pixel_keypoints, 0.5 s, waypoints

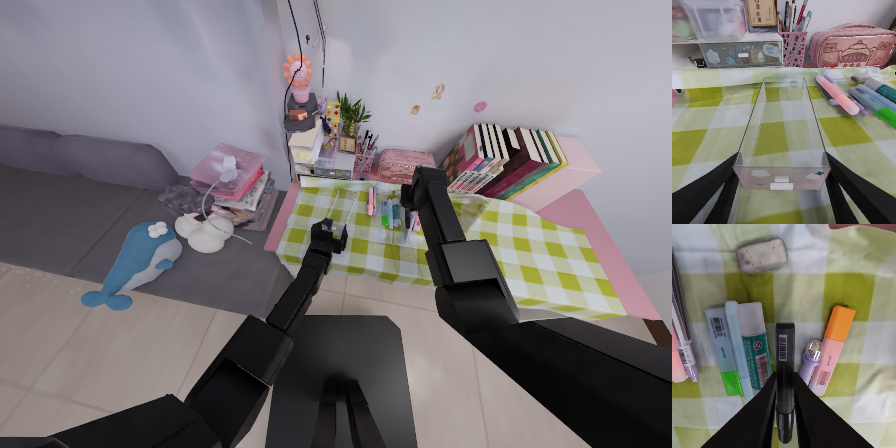R 254 -55 654, 4 37 93, 98 17 -11, 15. L -4 3 650, 30 -67 68, 95 27 -16, 71. Base. Camera 597, 0 -51 -86

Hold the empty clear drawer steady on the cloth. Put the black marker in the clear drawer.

R566444484553472485559473487 L487541500510506501488497499 B500500501
